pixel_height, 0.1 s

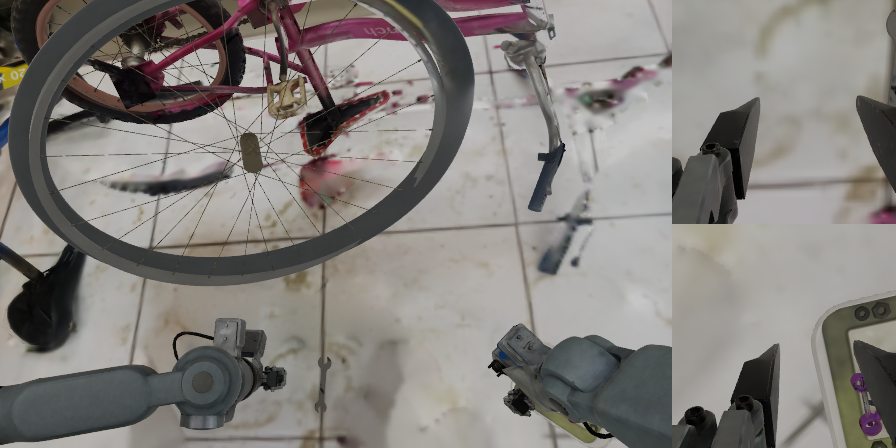R 165 957 112, -9 99 7, 73 2 68, 40. L -285 962 148, 1 99 17, 100 0 -6, 51. Camera 1068, -14 89 43, 99 16 0

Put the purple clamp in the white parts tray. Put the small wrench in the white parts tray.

R499389112497505498501 L256375116500501499512
